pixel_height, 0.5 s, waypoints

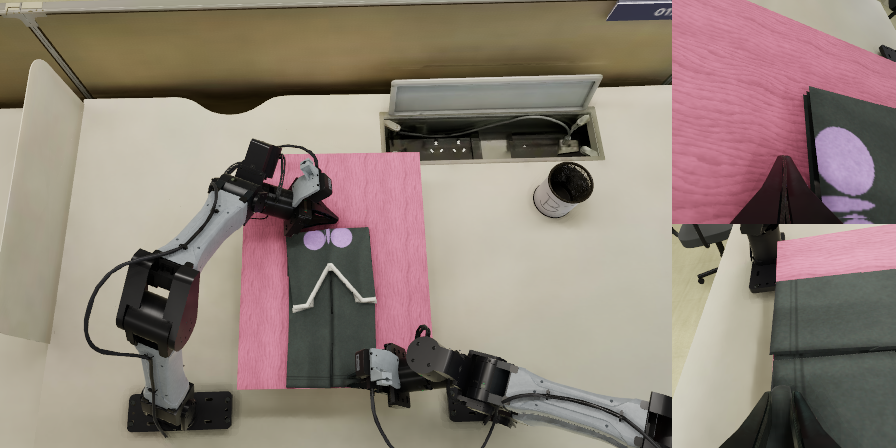R 34 998 34, -87 49 -9, -3 14 99, 12. L -10 1002 342, 87 48 -11, 8 -36 -93, 0. Camera 1126, 0 95 31, 100 0 0

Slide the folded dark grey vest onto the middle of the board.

R358354232442500496488
